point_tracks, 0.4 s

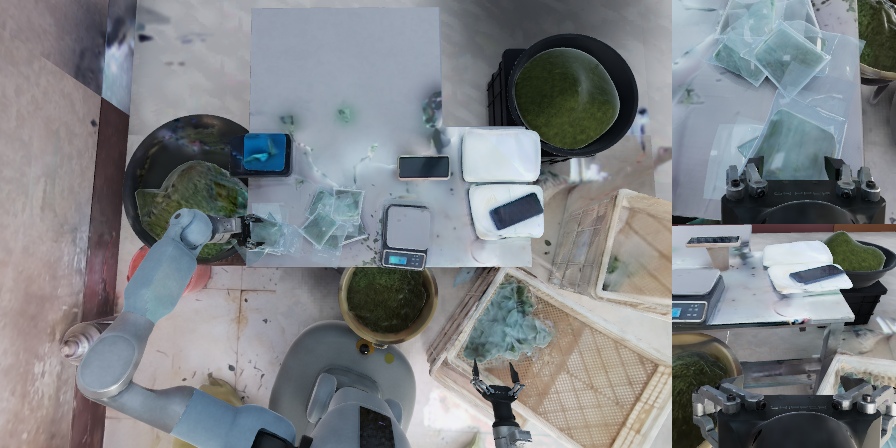R 475 413 1077, 9 -74 67, 100 9 -3, 104. L -238 28 1159, 43 6 90, 9 99 -11, 65. Camera 1253, -1 -10 -99
0: (500.9, 401.9, 0.996)
1: (471.6, 357.5, 1.079)
2: (512.6, 361.7, 1.075)
10: (238.5, 231.0, 1.051)
11: (264.3, 245.5, 1.154)
12: (262.6, 219.7, 1.163)

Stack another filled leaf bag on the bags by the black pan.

10: (239.4, 231.2, 1.060)
11: (265.1, 249.2, 1.162)
12: (262.9, 216.1, 1.173)
